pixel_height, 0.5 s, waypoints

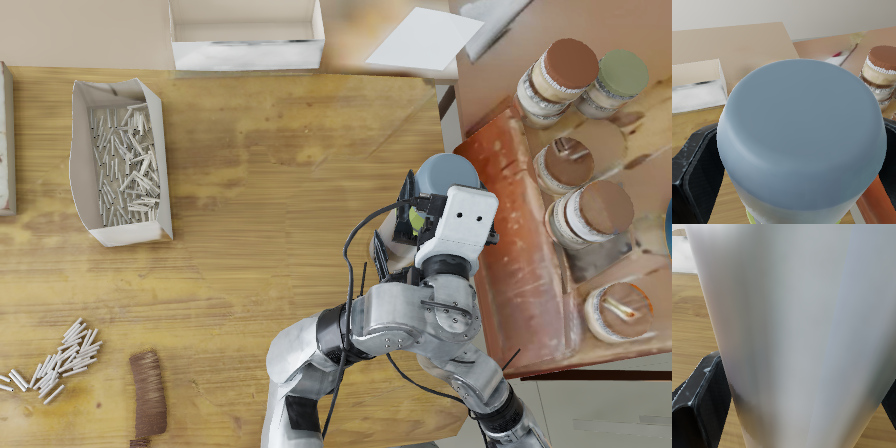R 211 802 268, -22 15 96, 97 -1 23, 70. L 214 623 266, 14 26 95, 99 0 -14, 72. Camera 876, 14 94 32, 99 -14 0

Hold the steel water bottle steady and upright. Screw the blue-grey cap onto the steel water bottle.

R403232074500500500460 L436196219499501501460
